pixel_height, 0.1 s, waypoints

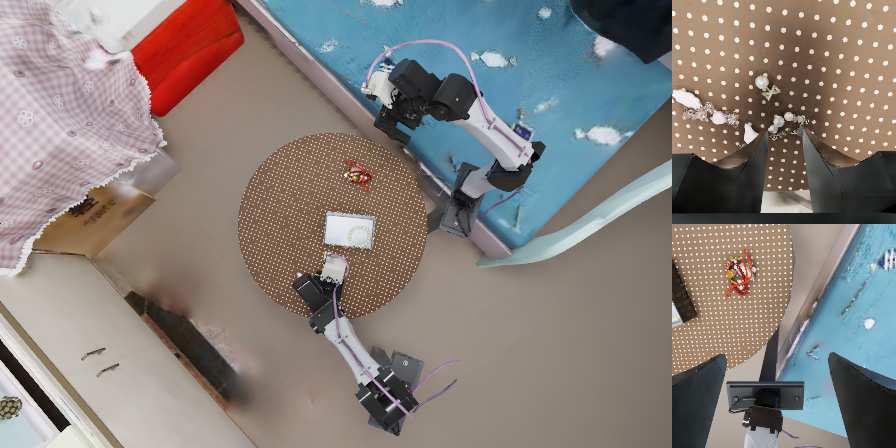R 146 1098 396, -45 88 16, 36 1 93, 87. L -35 1373 -28, 6 90 43, 98 3 -21, 30. Camera 1405, -1 99 12, 100 1 0

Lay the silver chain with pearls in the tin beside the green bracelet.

R397120307 L330273102510492500493
